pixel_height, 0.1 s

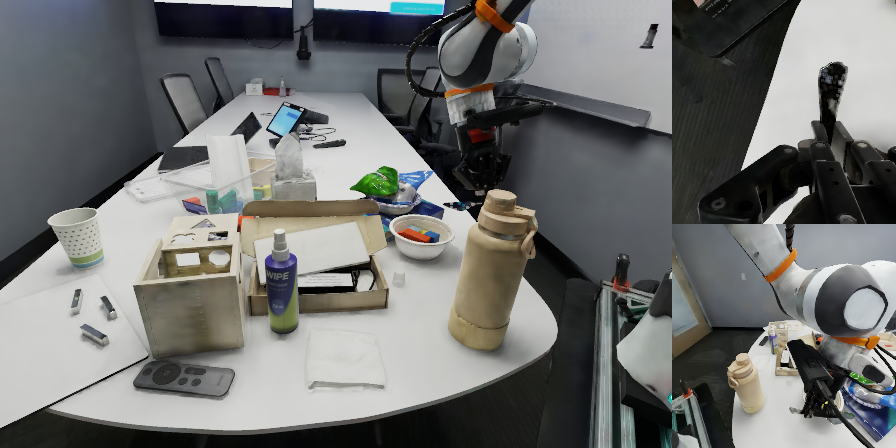R 330 284 699, 27 91 -30, -93 16 -34, 11. Camera 449, 1 45 89, 100 -2 0

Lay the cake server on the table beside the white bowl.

R501227103517501526489
